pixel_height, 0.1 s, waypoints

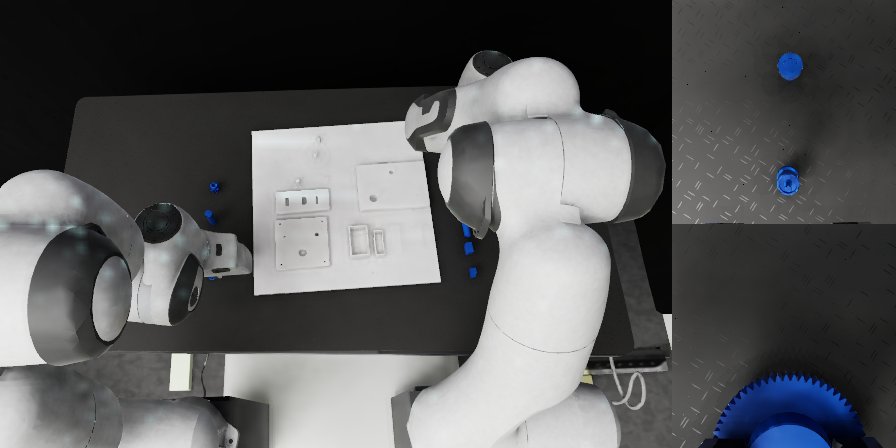R 254 1018 565, 0 100 0, 100 0 7, 32. L -273 996 270, 0 100 -1, 100 1 7, 33. Camera 1057, -1 94 35, 100 1 0

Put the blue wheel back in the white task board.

R445133080499501500468 L205274061500501500499
